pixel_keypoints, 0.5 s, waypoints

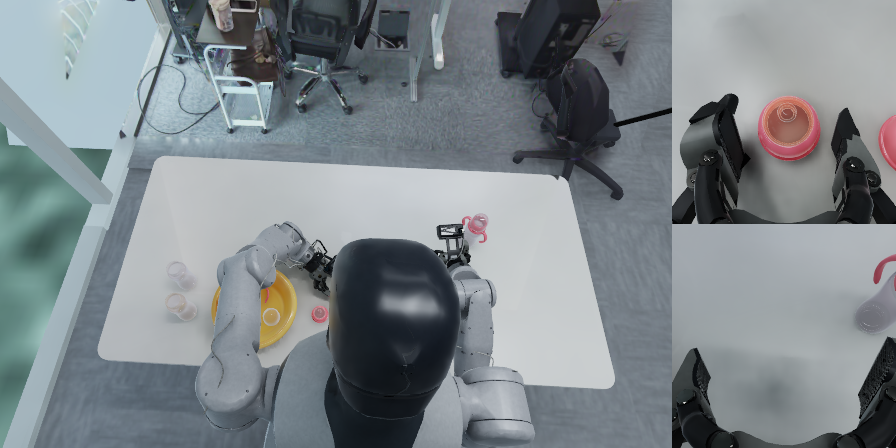R 320 66 1216, -8 -46 89, 100 -7 5, 121. L 17 211 1302, 72 66 21, -57 74 -34, 68. Camera 1288, 1 -44 -90

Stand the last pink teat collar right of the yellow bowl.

L476551456494606464512569467
